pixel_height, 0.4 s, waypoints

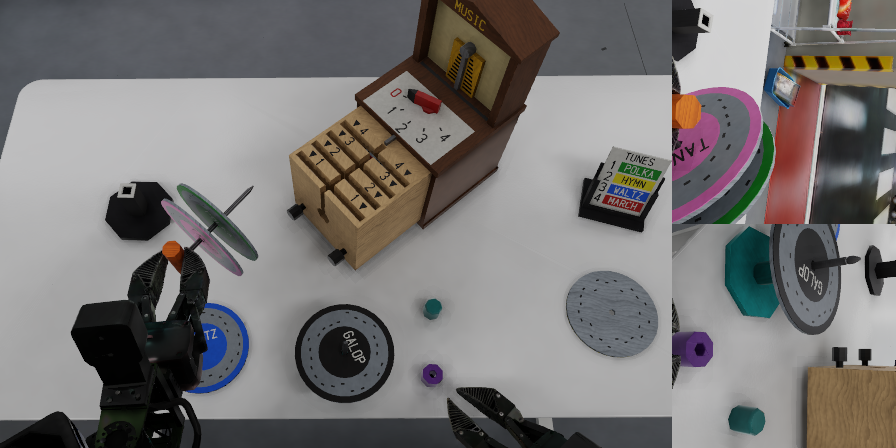R 156 815 140, -58 46 67, 76 -1 66, 14. L -190 650 273, -6 37 93, 99 -6 9, 20. Camera 858, -1 90 44, 100 1 0

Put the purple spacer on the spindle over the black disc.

R463399040499500500501 L176258207500500500480
